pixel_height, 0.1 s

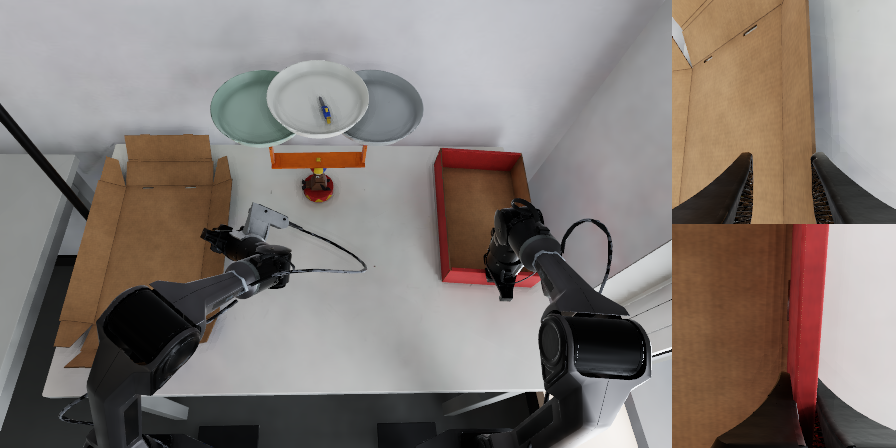R 349 808 330, 13 99 1, -5 2 -100, 9. L -206 794 402, -58 60 54, 73 69 2, 34. Camera 850, 3 87 48, 100 -3 0

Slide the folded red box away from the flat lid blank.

R493276033498504499491 L221237061502499501501
